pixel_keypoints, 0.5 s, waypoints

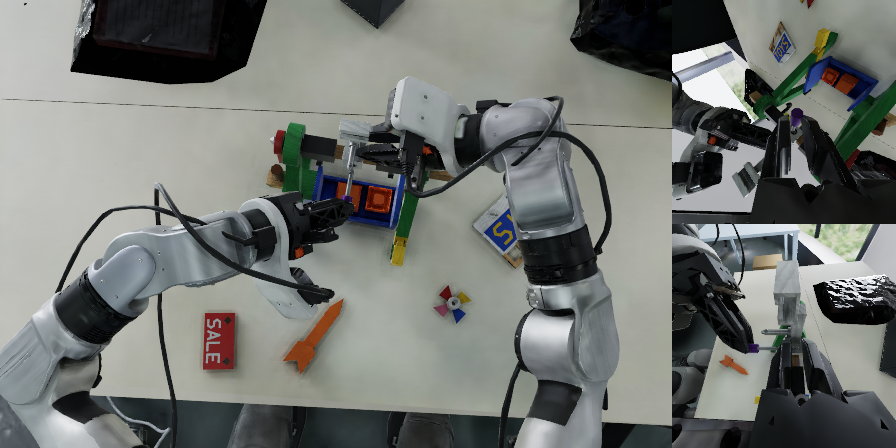R 28 -80 652, -86 -3 52, 18 -95 24, 10. L 4 -11 659, 69 -23 68, -69 6 72, 11. Camera 834, 0 -24 -97

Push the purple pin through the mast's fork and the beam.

R639380504526399508529373504 L414519503497479497510477509
